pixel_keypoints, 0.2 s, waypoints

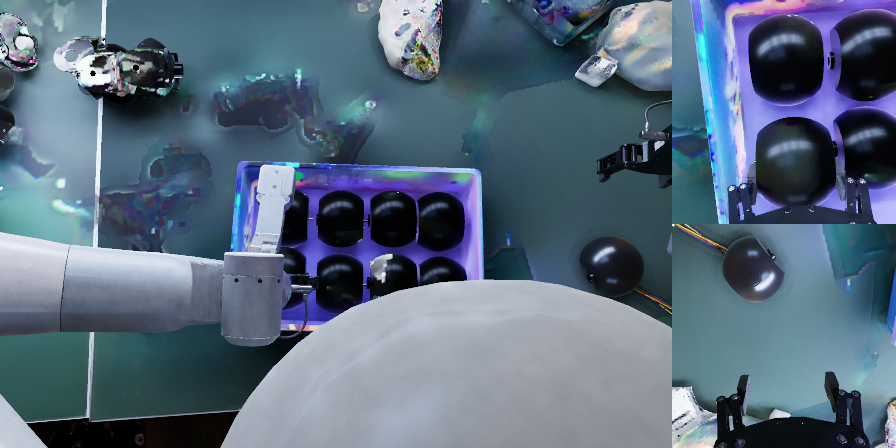R 383 -62 757, 0 27 96, -99 -10 3, 70. L -78 80 839, 1 3 100, 100 4 -1, 68. Camera 899, 0 -27 -96

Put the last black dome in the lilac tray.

R850370500836433500761422500 L436598520462589517429587517
